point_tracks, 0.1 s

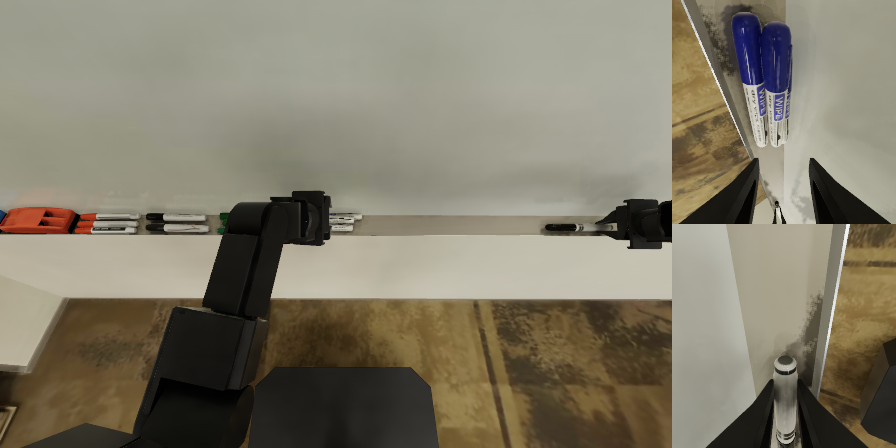R 620 8 694, -9 9 99, -1 100 -9, 17. L -19 -16 640, 40 -5 92, 1 -100 -6, 39. Base. Camera 622, 0 -50 -87
0: (663.7, 222.6, 0.575)
1: (602.2, 219.5, 0.696)
2: (603.4, 235.4, 0.692)
10: (298.2, 218.8, 0.530)
11: (327.0, 203.0, 0.638)
12: (326.9, 230.3, 0.642)
base: (0.000, 0.000, 0.000)

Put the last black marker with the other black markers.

0: (666.4, 221.5, 0.571)
1: (604.0, 220.3, 0.691)
2: (604.8, 232.8, 0.689)
10: (298.2, 218.9, 0.530)
11: (327.0, 203.4, 0.639)
12: (326.9, 230.3, 0.642)
